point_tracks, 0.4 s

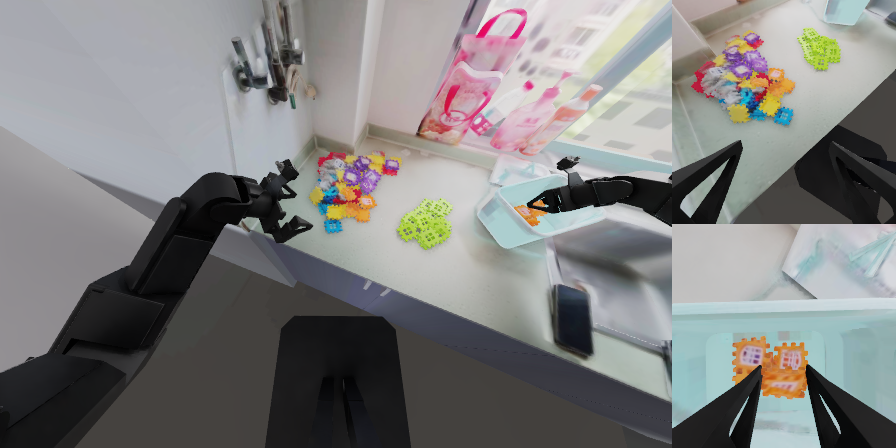R 622 -65 577, -11 10 99, 97 -22 13, 49. L -86 -33 446, 63 7 78, 46 77 -44, 99. Base. Camera 531, 1 -51 -86
0: (596.5, 192.6, 0.458)
1: (529.3, 205.3, 0.572)
2: (547.8, 200.6, 0.581)
10: (249.8, 202.0, 0.352)
11: (309.5, 230.0, 0.419)
12: (290.7, 192.7, 0.472)
base: (0.000, 0.000, 0.000)

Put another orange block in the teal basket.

0: (595.2, 195.1, 0.464)
1: (526.8, 207.5, 0.578)
2: (549.6, 202.0, 0.588)
10: (249.8, 202.1, 0.353)
11: (309.5, 230.0, 0.419)
12: (290.8, 192.6, 0.472)
